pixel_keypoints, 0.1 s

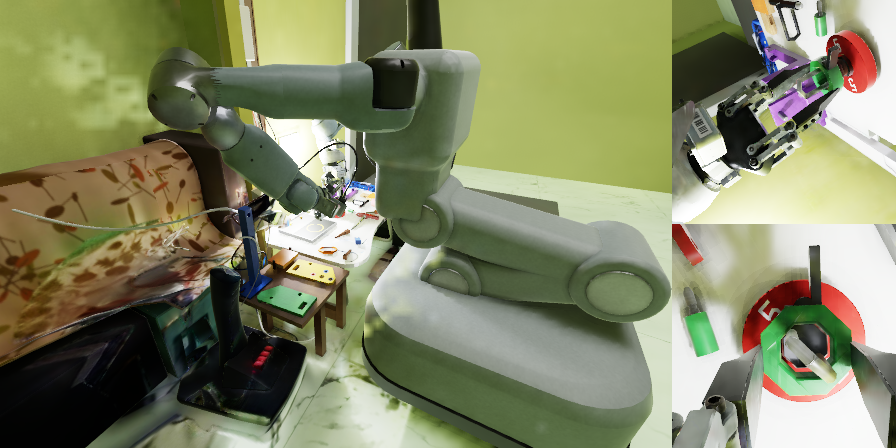R 2 -85 1273, 14 96 25, -85 25 -46, 42. L -2 -80 1090, 32 -2 95, -47 86 18, 101. Camera 567, -1 -89 -46

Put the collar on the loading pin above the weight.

R496426502503470495498472510 L487462500
